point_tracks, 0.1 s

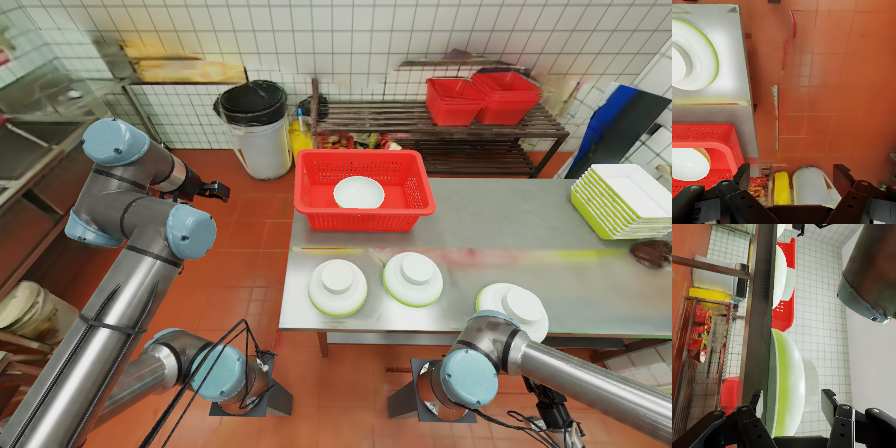R 621 439 830, -21 -91 37, -6 -36 -93, 65. L -341 -69 702, 0 18 98, -100 -2 1, 88. Camera 932, -1 -63 -78
0: (550.5, 405.5, 0.786)
1: (523.0, 360.1, 0.869)
2: (539.9, 363.6, 0.790)
10: (183.8, 183.5, 0.584)
11: (189.6, 198.2, 0.702)
12: (229.4, 198.8, 0.702)

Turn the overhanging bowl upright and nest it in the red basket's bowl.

0: (534.0, 403.3, 0.819)
1: (518.3, 358.0, 0.888)
2: (536.8, 365.2, 0.806)
